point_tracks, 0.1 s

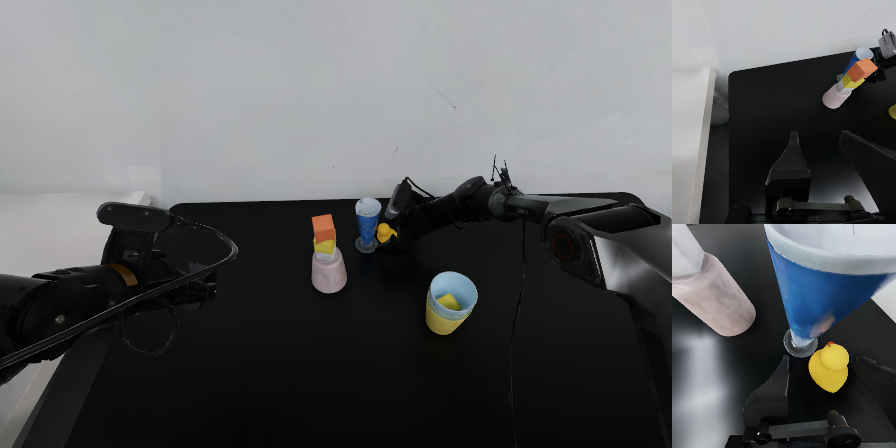R 116 25 777, -60 33 73, 37 -69 62, 78. L -200 69 472, 15 2 99, 98 13 -16, 55. Camera 629, -4 -66 -75
0: (429.8, 216.7, 0.690)
1: (381.1, 251.4, 0.747)
2: (393.1, 220.2, 0.808)
10: (122.9, 289.3, 0.354)
11: (215.2, 278.4, 0.467)
12: (165.2, 270.2, 0.478)

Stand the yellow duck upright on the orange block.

0: (429.7, 215.6, 0.691)
1: (381.2, 249.2, 0.751)
2: (393.6, 218.4, 0.810)
10: (123.0, 289.3, 0.354)
11: (215.2, 278.4, 0.467)
12: (165.3, 270.3, 0.478)
